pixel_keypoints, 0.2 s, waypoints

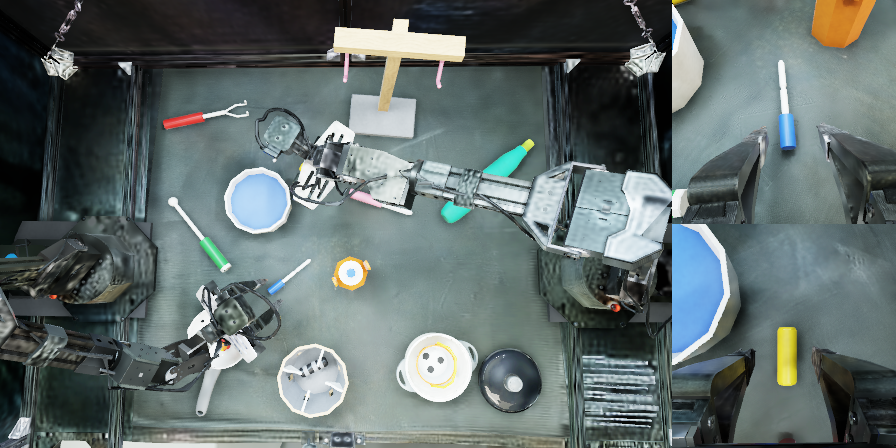R -50 -105 812, -36 -10 93, 48 -87 9, 43. L -124 130 801, 63 -41 66, 62 77 -11, 38. Camera 843, -3 -11 -99

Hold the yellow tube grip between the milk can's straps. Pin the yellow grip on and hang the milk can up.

R497420531470441529484404528 L386653514447618513426579513
